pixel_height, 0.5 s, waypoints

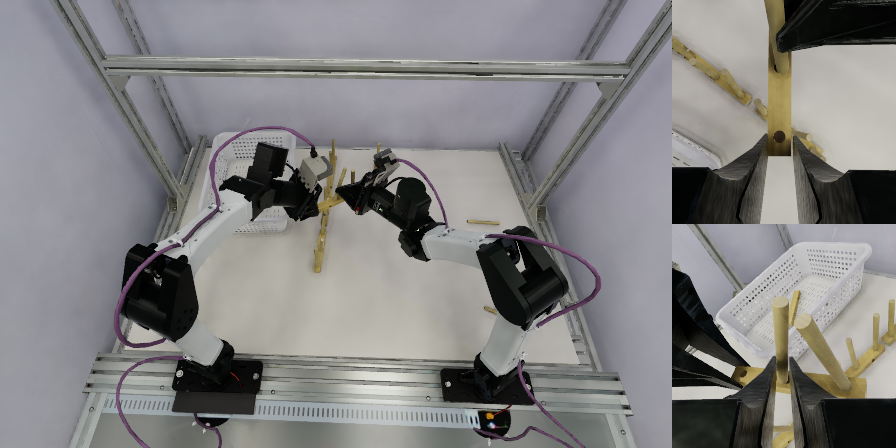R 5 701 579, -75 -2 66, 60 39 70, 8. L -62 735 548, 67 63 40, 51 0 -86, 18. Camera 928, -1 83 56, 100 1 0

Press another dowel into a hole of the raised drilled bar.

R341192216496502498492 L315209192500500500482
